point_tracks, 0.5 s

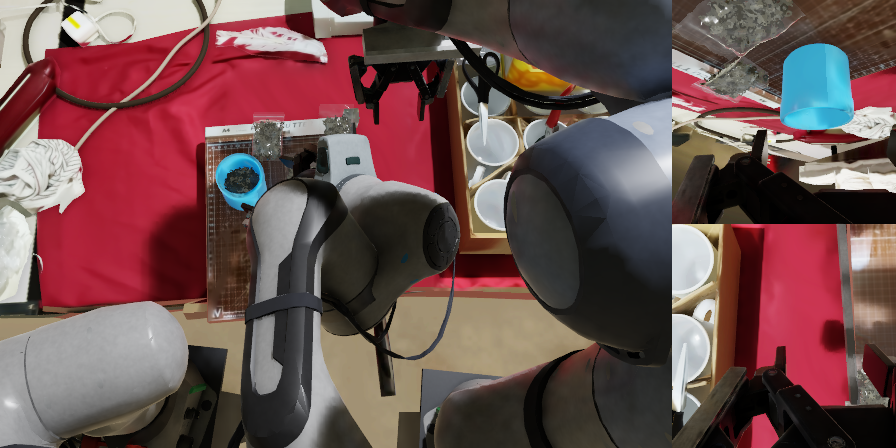R 91 -158 820, 4 67 74, -100 9 -2, 61. L -105 -58 824, -62 -20 76, -58 78 -26, 88. Camera 907, 0 -32 -95
0: (401.9, 40.0, 0.731)
1: (426.0, 113.1, 0.820)
2: (370.7, 117.6, 0.819)
10: (312.2, 198.2, 0.733)
11: (241.6, 212.7, 0.810)
12: (286.5, 156.8, 0.838)

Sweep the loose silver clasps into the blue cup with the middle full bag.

done
